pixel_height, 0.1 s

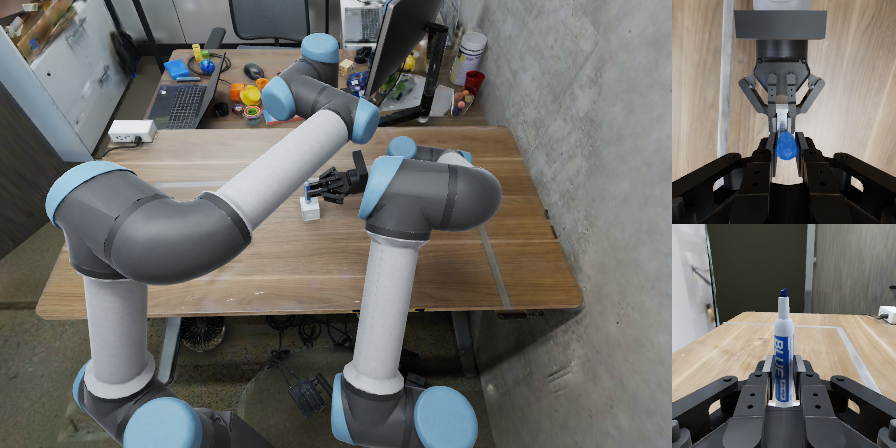R -54 870 727, -98 11 -18, -18 0 98, 16. L -25 718 726, 0 100 0, 19 0 -98, 16. Camera 985, 1 82 57, 100 -2 0

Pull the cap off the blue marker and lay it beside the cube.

R313192107500500500489 L322153267500500500485
